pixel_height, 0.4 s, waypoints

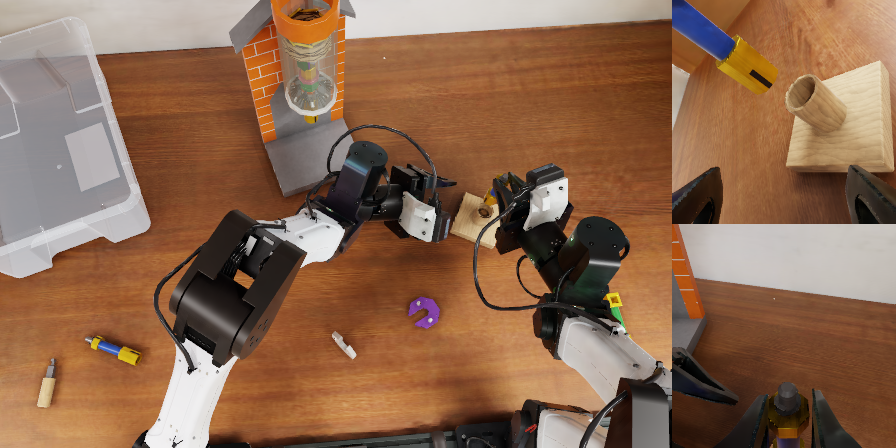R 252 743 357, -33 24 91, 94 -2 34, 20. L 181 828 368, 93 33 18, -10 67 -73, 59. Camera 893, 0 93 37, 100 0 0

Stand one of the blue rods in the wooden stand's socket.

R502193131496502502489 L445200065500500500501
